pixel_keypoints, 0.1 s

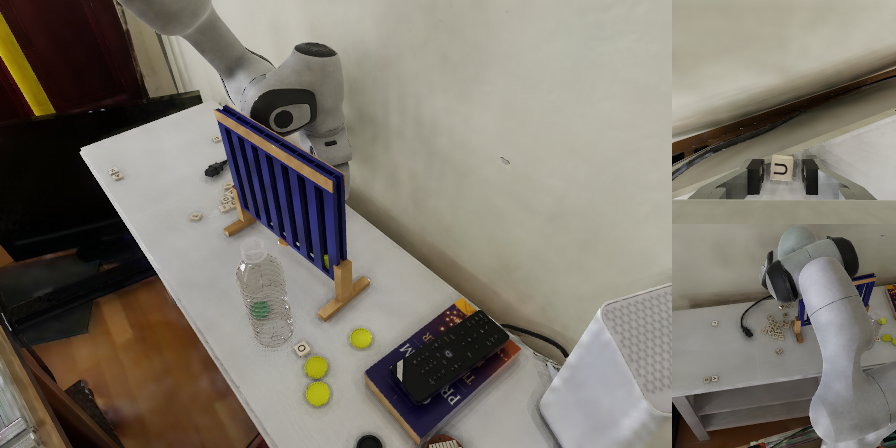R -21 -76 882, 4 72 69, 30 65 -70, 32. Camera 566, -4 -72 -69

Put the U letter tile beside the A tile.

R486371501487436499493455504
